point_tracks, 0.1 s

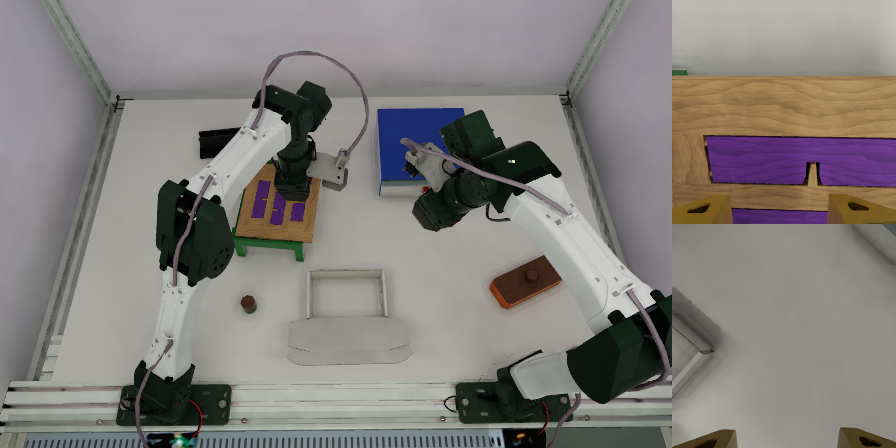R 163 -28 863, -28 18 94, 74 -59 33, 32. L -73 -75 1007, 3 44 90, -11 89 -44, 32. Camera 954, -1 -50 -87
0: (468.0, 191.1, 0.749)
1: (420.8, 216.6, 0.854)
2: (441.2, 199.3, 0.871)
10: (293.0, 152.5, 0.899)
11: (297.5, 197.9, 0.996)
12: (301.1, 175.8, 1.018)

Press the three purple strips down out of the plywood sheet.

0: (468.0, 191.2, 0.750)
1: (421.1, 216.4, 0.855)
2: (441.0, 199.5, 0.871)
10: (293.4, 160.1, 0.912)
11: (296.5, 206.5, 1.004)
12: (300.0, 185.1, 1.029)
